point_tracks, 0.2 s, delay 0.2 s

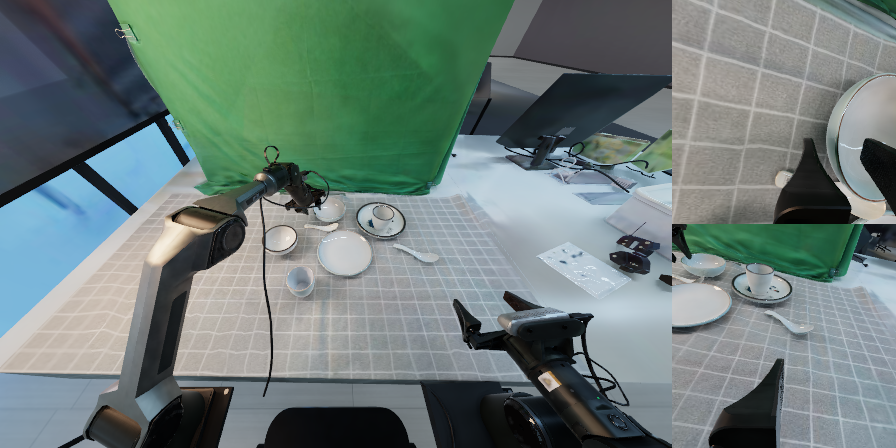R 307 163 388, -3 -42 91, 98 -17 -5, 99. L -87 -57 699, 23 36 91, 94 -34 -10, 43. Camera 527, 2 -68 -73
0: (545.1, 367.5, 0.279)
1: (455.5, 307.3, 0.391)
2: (514.3, 298.4, 0.385)
10: (299.5, 192.1, 0.591)
11: (320.4, 205.7, 0.696)
12: (304.8, 211.5, 0.703)

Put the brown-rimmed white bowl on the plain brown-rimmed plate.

10: (301.2, 193.9, 0.602)
11: (321.4, 206.9, 0.707)
12: (306.2, 212.5, 0.714)
